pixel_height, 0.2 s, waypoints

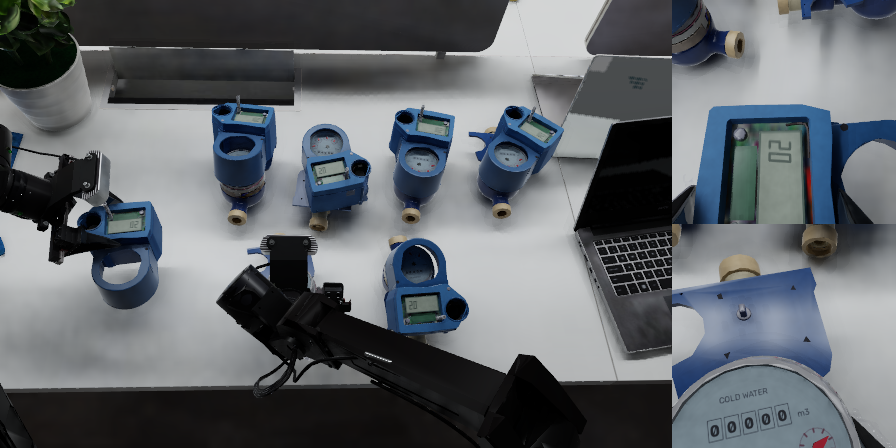R -36 790 331, -3 79 62, 100 3 1, 78. L -297 727 412, 69 72 10, 15 0 -99, 69. Camera 871, 4 87 50, 100 -4 0

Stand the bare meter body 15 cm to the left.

R267280105509505502480 L112222144500500500480
